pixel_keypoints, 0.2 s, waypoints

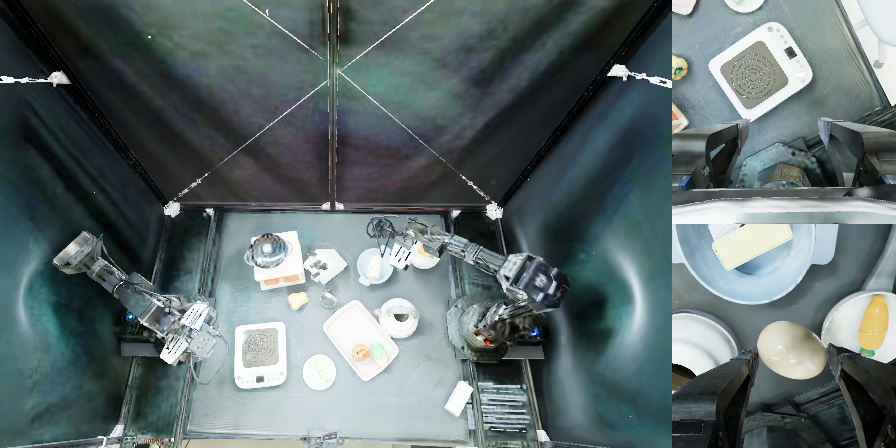R 214 113 1200, 0 46 89, 54 -75 38, 54. L -331 311 988, 32 56 76, -47 79 -39, 63. Camera 1249, 0 -44 -90

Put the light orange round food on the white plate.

R581523509569558510579535507 L344653500
